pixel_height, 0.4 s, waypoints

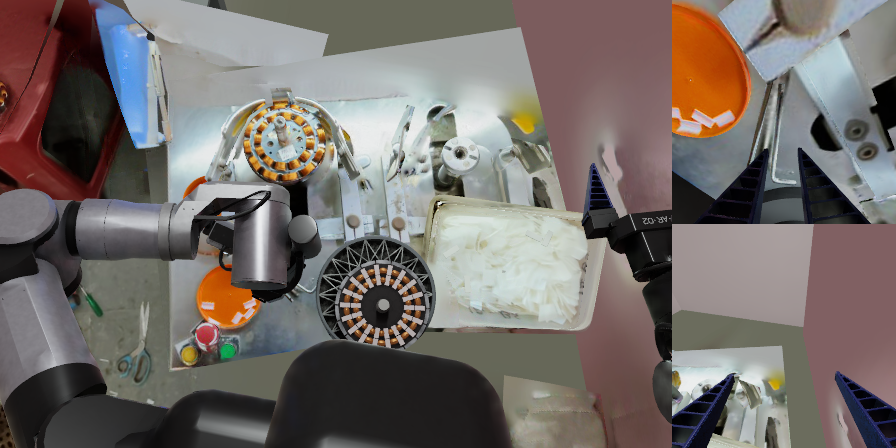R 376 756 240, -10 27 96, 99 -2 11, 103. L -78 1019 144, 0 100 1, 44 0 90, 31. Camera 1036, 0 98 21, 100 0 0

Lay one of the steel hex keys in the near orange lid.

L288273011500500500499
